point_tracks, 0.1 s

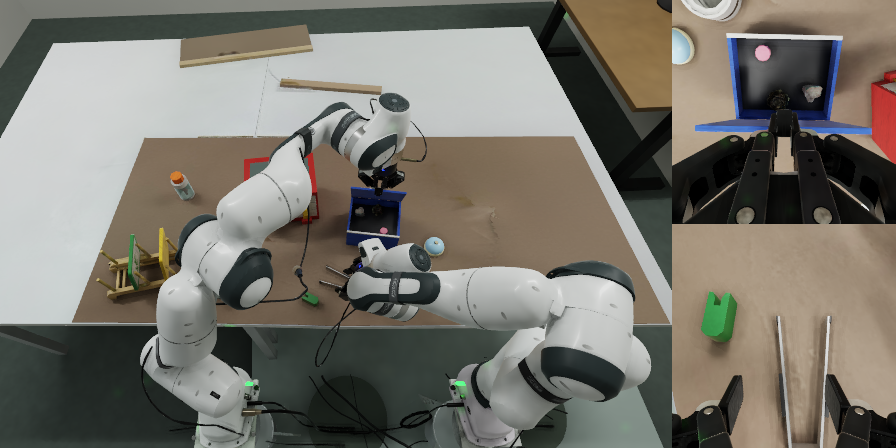R 21 178 1137, -51 28 81, 38 -78 51, 67. L 128 -102 1106, 1 48 87, -99 -9 6, 13. Camera 1130, -1 -51 -86
0: (365.0, 275.0, 1.040)
1: (337.4, 294.1, 1.115)
2: (347.8, 269.9, 1.159)
10: (382.9, 164.9, 1.001)
11: (373.2, 189.5, 1.107)
12: (384.3, 190.5, 1.105)

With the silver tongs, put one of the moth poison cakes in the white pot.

0: (366.6, 272.7, 1.050)
1: (339.4, 290.5, 1.129)
2: (350.2, 266.2, 1.170)
10: (382.9, 164.9, 1.001)
11: (375.3, 189.6, 1.106)
12: (382.1, 190.2, 1.105)
